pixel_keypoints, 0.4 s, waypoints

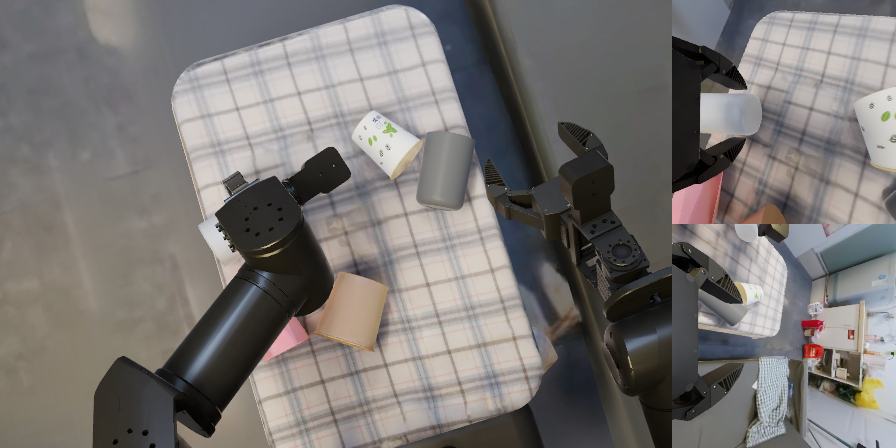R 232 -107 1007, -35 -69 63, 90 -45 0, 94. L -118 -9 1148, -14 1 99, 54 84 7, 82. Camera 1169, 0 -9 -100

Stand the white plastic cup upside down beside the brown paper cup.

L423488502436526502404455503
